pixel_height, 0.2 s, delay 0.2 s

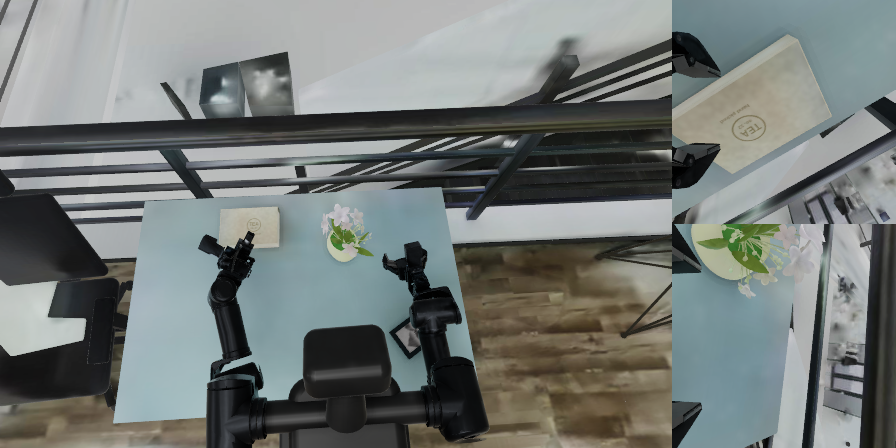R 207 1265 414, -17 58 80, 98 -1 21, 107. L -331 1306 458, -4 77 64, 49 -54 68, 63. Camera 1416, -1 93 38, 100 1 0

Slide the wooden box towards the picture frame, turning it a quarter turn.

L243239098485482478500
